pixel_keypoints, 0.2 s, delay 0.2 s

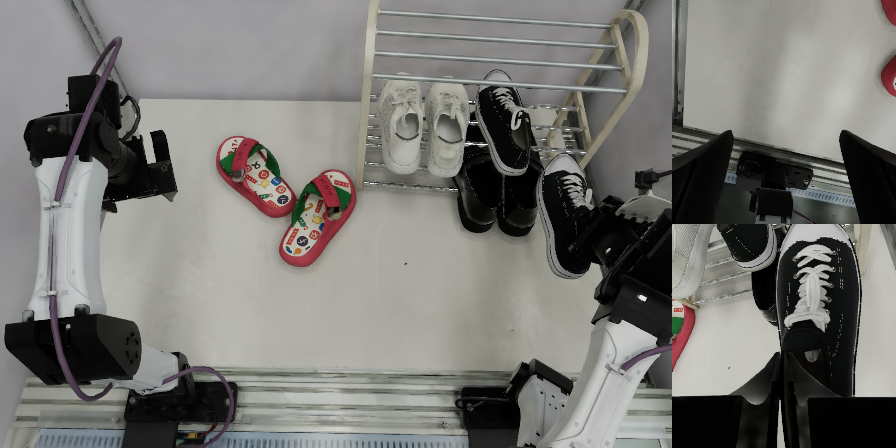R 389 -4 810, -1 -60 80, 94 26 21, 4. L -326 -44 827, -12 10 99, 97 -21 13, 86. Camera 975, 0 -50 -86

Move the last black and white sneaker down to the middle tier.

R774564498738480488748482486 L284442500340452501273472500
